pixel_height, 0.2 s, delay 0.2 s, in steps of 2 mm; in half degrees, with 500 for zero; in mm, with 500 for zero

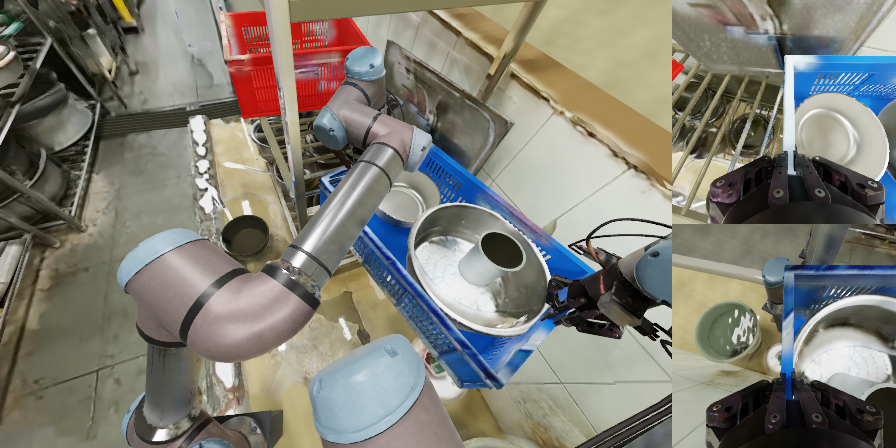R 469 530 113, -15 98 -14, -58 3 81, 10. L 143 542 574, 25 95 17, 58 -1 -82, 10. Camera 1432, 4 85 53, 100 -4 0

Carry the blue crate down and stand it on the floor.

R588326475500477500491 L358169472502476500490
